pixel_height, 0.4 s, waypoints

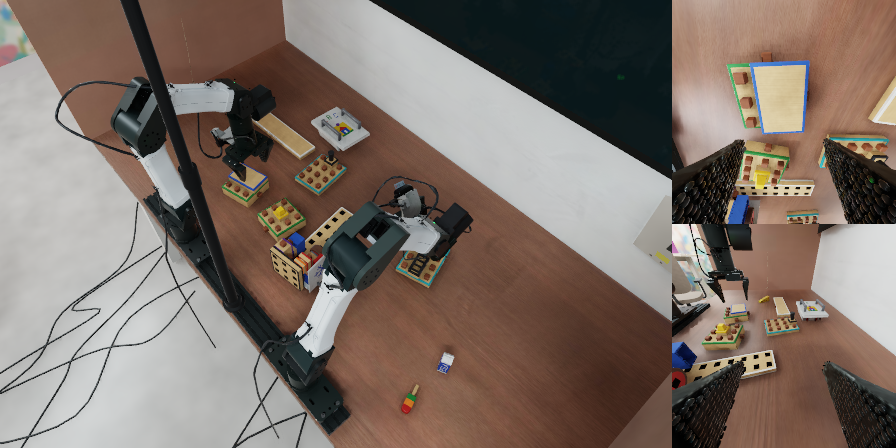R 129 925 721, -54 24 81, 83 -2 56, 83. L -230 969 895, 4 100 -1, 60 -2 80, 83. Camera 1070, 0 81 59, 100 0 0

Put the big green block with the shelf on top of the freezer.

R387207145500500500501 L250169090501496505501
